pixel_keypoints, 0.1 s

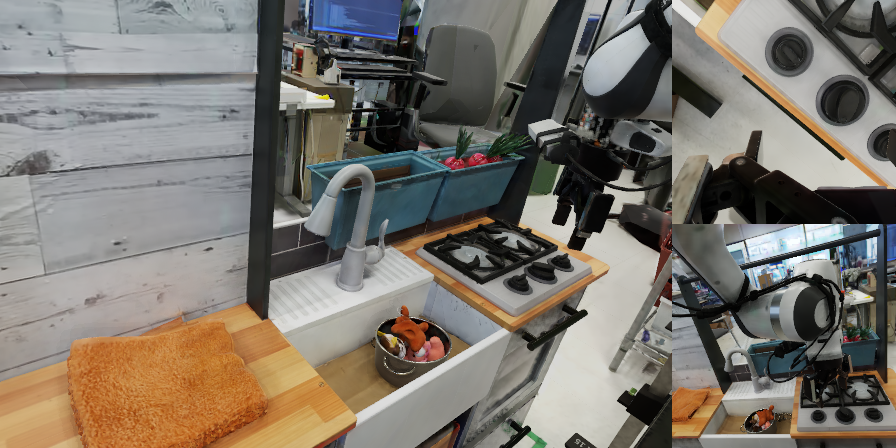R 387 22 735, -13 88 45, 18 -43 89, 90. Camera 519, 13 -89 -44

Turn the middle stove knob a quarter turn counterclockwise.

R746425536730543534712501530
